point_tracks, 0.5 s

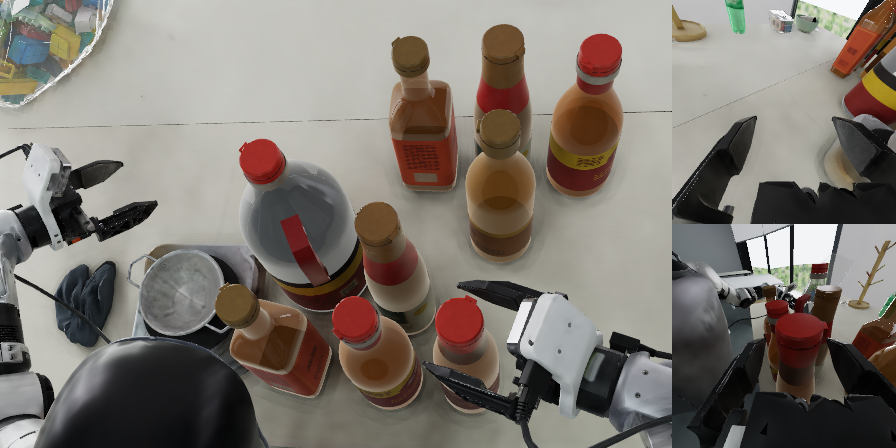R 94 85 627, -84 -26 47, 43 -85 30, 65. L -239 -46 909, 79 -41 45, 61 55 -57, 82. Camera 840, -19 -39 -90
0: (603.3, 383.7, 0.570)
1: (432.3, 378.3, 0.614)
2: (473.6, 283.5, 0.639)
10: (30.4, 226.4, 0.854)
11: (151.1, 208.0, 0.880)
12: (111.0, 162.5, 0.938)

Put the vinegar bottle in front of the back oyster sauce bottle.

0: (599.1, 382.4, 0.574)
1: (445.7, 339.8, 0.627)
2: (455.3, 317.7, 0.633)
